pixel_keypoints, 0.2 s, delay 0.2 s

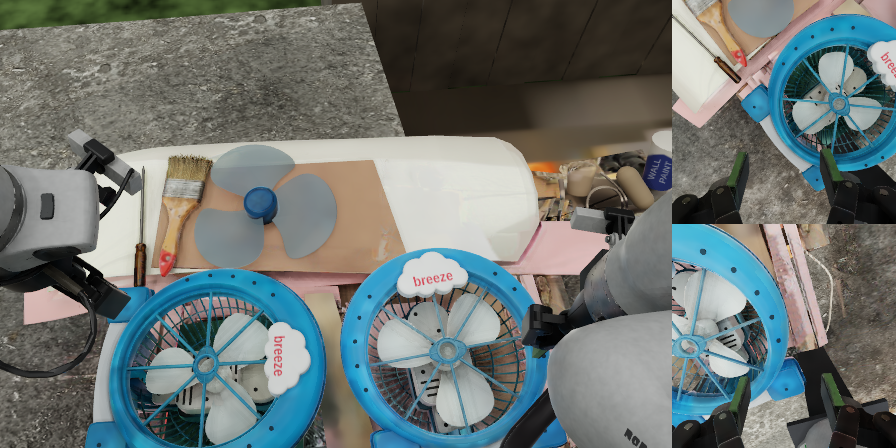R 268 147 671, 1 46 89, 99 14 -8, 61. L -259 64 628, 8 34 94, 82 52 -25, 62. Camera 892, 0 -51 -86

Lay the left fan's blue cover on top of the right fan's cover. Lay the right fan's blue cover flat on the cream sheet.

R753647547678689537751711535 L292491717332601662310530675
